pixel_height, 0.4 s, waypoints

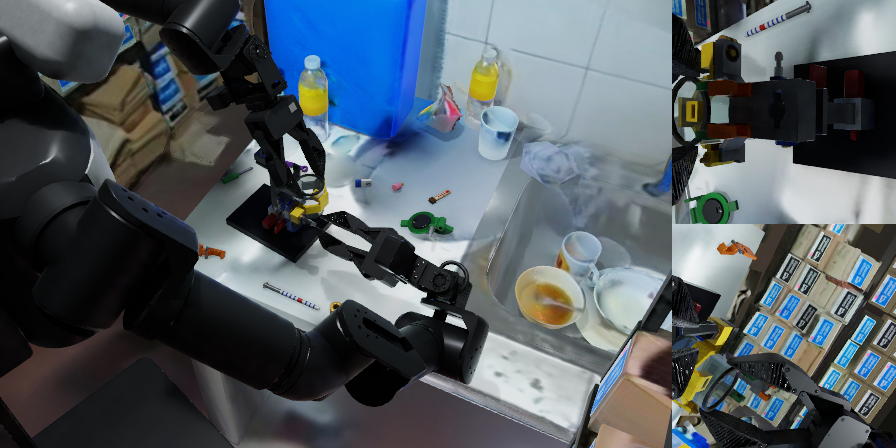R -20 932 804, -77 14 63, 48 -52 70, 15. L -45 910 877, 41 86 -31, 59 0 80, 52. Camera 1068, 0 76 65, 100 0 0

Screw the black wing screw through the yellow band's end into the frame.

R320226132499500500499 L310185158500500500459
